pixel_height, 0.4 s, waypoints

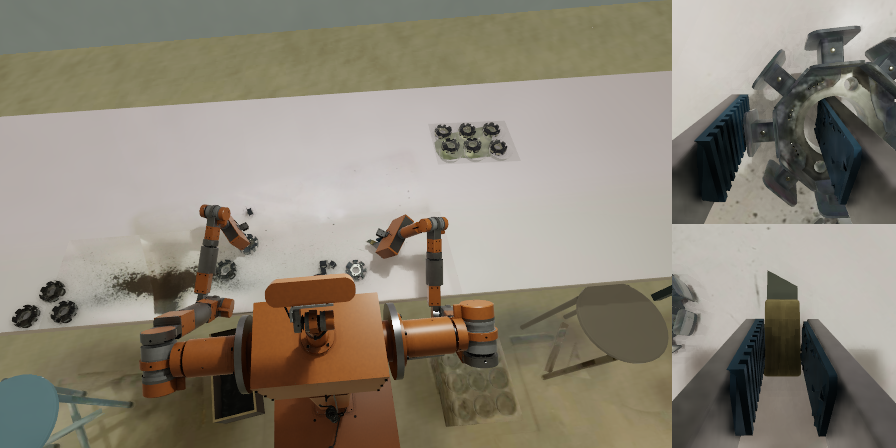R 144 1247 655, -44 87 23, 47 0 88, 19. L -399 1274 693, 21 97 15, 59 0 -81, 35. Camera 1320, -2 86 51, 100 2 0

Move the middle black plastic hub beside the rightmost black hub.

R378243073500500500481 L280230058500514497465
